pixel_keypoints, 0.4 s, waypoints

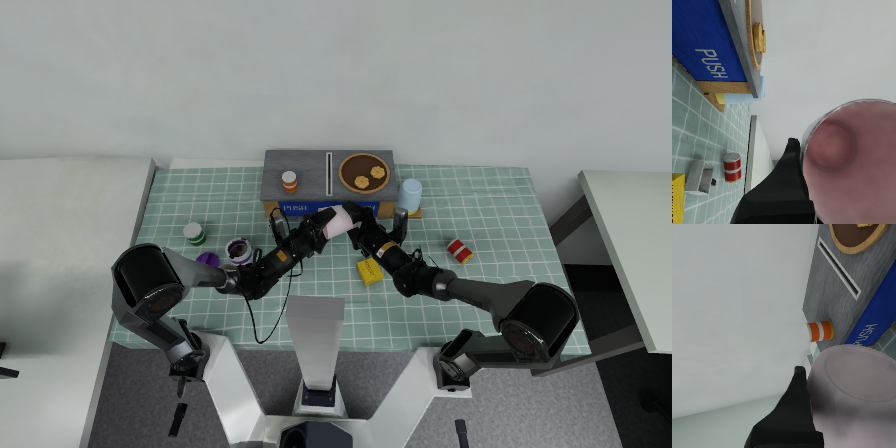R 33 -17 847, -56 -56 61, 6 71 70, 60. L -16 -5 838, 73 -58 36, 1 -52 -85, 72. Camera 914, 2 -52 -85

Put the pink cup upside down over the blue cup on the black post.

R545534499513479516514498482 L454543499493477489493514507
